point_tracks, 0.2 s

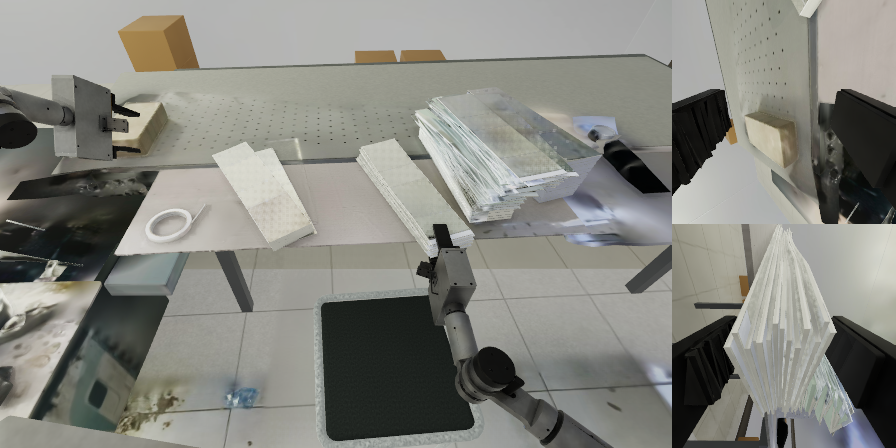R 221 37 699, 3 -72 70, -3 -70 -72, 60. L -471 -211 734, 10 -11 99, -5 99 11, 72. Base. Head 8 46. Camera 550, -2 -70 -72
0: (449.0, 287.9, 0.616)
1: (433.7, 252.4, 0.728)
2: (441.0, 228.2, 0.670)
10: (84.6, 121.1, 0.615)
11: (131.1, 152.5, 0.739)
12: (130.1, 111.4, 0.729)
base: (0.000, 0.000, 0.000)
head: (0.138, 0.800)

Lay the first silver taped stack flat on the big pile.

0: (448.8, 287.9, 0.616)
1: (435.3, 246.7, 0.713)
2: (439.0, 234.8, 0.685)
10: (84.7, 121.3, 0.615)
11: (131.3, 152.6, 0.739)
12: (130.2, 111.5, 0.729)
base: (0.000, 0.000, 0.001)
head: (0.138, 0.798)
